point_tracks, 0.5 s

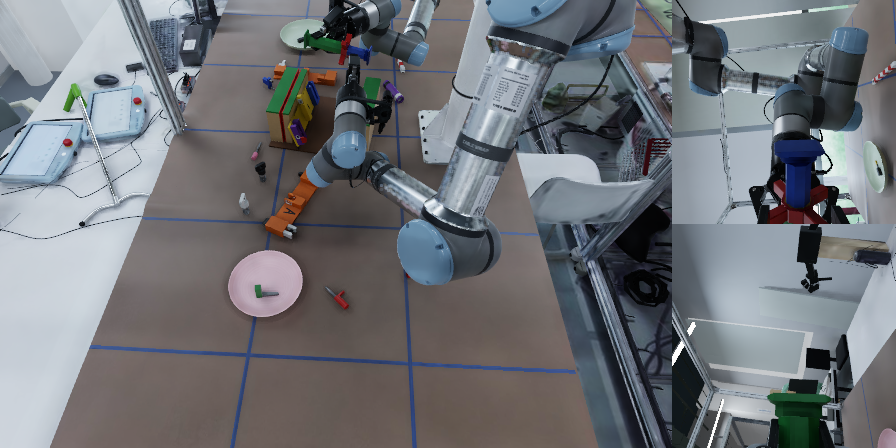R -54 -505 1144, -73 54 -42, -7 54 84, 31. L 44 -416 1094, 5 -84 54, -7 54 84, 50. Camera 1026, 0 -58 -82
0: (347.8, 26.2, 1.194)
1: (316.9, 32.4, 1.123)
2: (316.2, 49.4, 1.165)
10: (351.4, 96.8, 1.029)
11: (351.3, 77.3, 1.123)
12: (354.1, 54.6, 1.065)

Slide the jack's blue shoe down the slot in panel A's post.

0: (347.8, 26.2, 1.194)
1: (316.7, 37.8, 1.136)
2: (316.4, 44.4, 1.153)
10: (351.6, 90.4, 1.044)
11: (351.5, 71.6, 1.138)
12: (354.2, 48.9, 1.080)
